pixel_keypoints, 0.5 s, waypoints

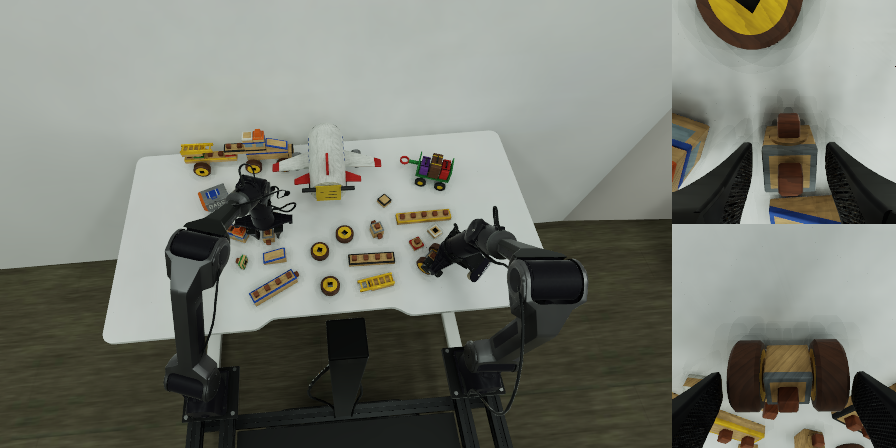R 269 88 1053, -23 27 93, -69 63 -35, 88. L -192 27 1119, 1 50 87, 100 -8 3, 49. Camera 1007, -1 -50 -87

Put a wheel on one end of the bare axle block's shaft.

R624535500613529501587571499 L425482502436515502429516503
